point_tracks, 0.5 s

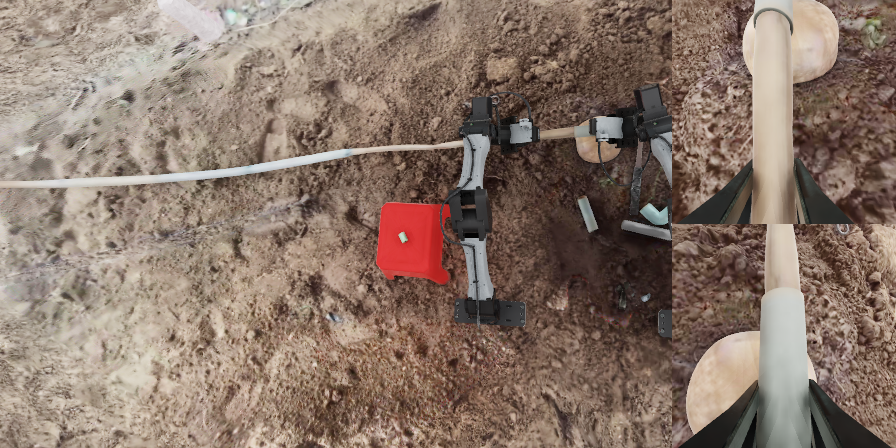R 724 -256 1612, -34 -9 94, -8 -99 -12, 30. L 564 -250 1697, 94 -2 33, 3 100 -2, 24. Camera 1811, -40 -13 -91
0: (638.3, 126.9, 1.499)
1: (602.6, 139.2, 1.615)
2: (602.1, 120.5, 1.609)
10: (497.3, 135.2, 1.657)
11: (533.3, 144.1, 1.696)
12: (532.8, 128.9, 1.697)

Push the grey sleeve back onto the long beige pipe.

0: (629.2, 126.8, 1.498)
1: (591.3, 136.4, 1.608)
2: (590.7, 129.0, 1.607)
10: (505.6, 135.3, 1.641)
11: (544.0, 140.9, 1.670)
12: (544.1, 133.8, 1.670)
